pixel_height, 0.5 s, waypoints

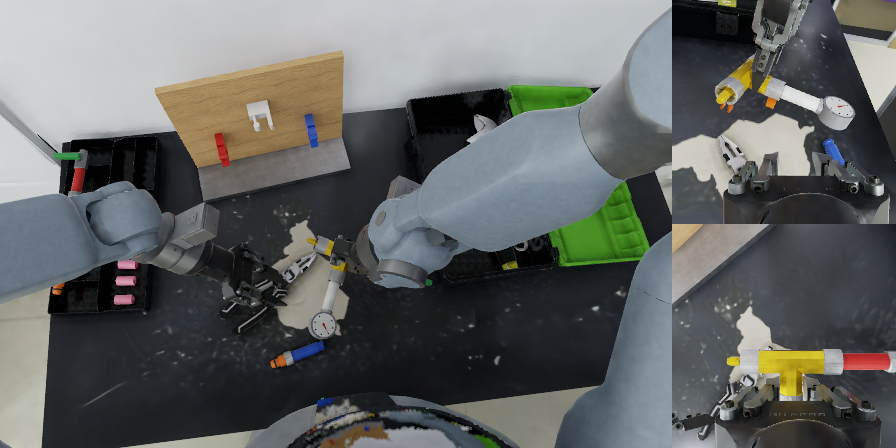R 8 848 232, -29 95 13, 91 31 -28, 24. L -91 852 183, 64 75 -17, 2 -23 -97, 38. Camera 940, 0 94 34, 100 0 0

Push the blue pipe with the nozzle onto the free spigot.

R341265093500500500476 L285347063488470537501
